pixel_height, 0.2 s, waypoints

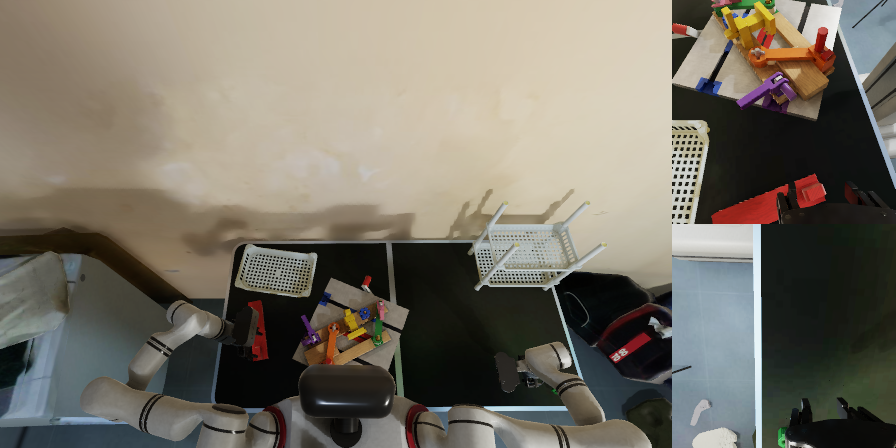R 570 1216 179, 23 97 3, -6 -2 100, 34. L -245 1177 255, 33 94 1, -13 5 -99, 59. Camera 1329, 0 87 50, 100 0 0

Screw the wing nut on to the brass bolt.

R536378108500502501501 L255344151500500500499
